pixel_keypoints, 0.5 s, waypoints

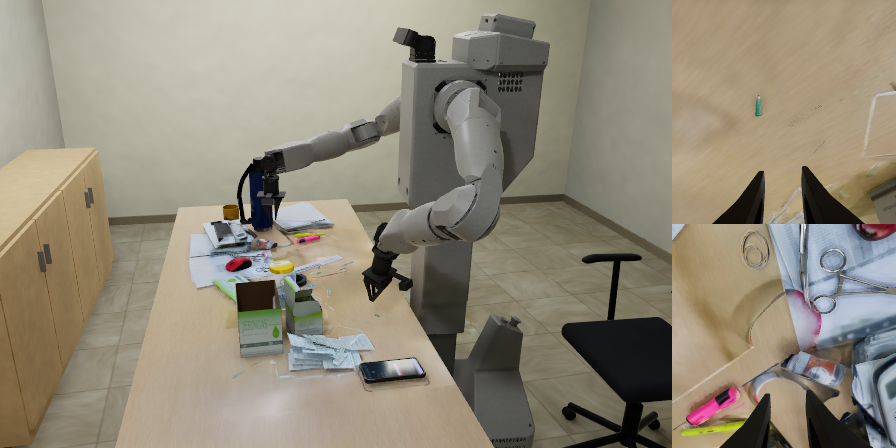R -241 -28 2252, 0 94 34, -100 -1 4, 22. L 114 219 1808, -18 88 44, -54 28 -79, 23. Camera 904, 0 -94 -34

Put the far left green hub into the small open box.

R436443500443489500429489500 L550572511537625511547616513
